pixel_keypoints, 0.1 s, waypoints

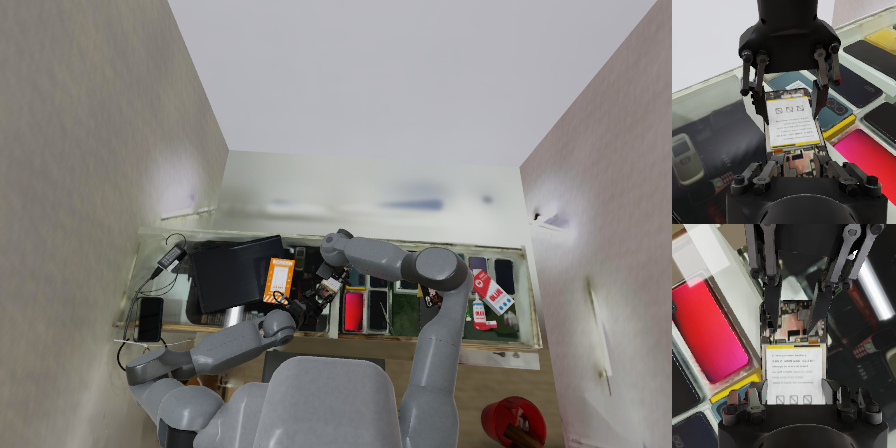R -5 198 1385, -1 42 91, -86 -47 21, 60. L -37 247 1361, 47 -25 85, 77 58 -25, 33. Camera 1360, 1 -42 -91

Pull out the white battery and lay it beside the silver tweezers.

R499563489507585491492571489 L472623500494608501485596499
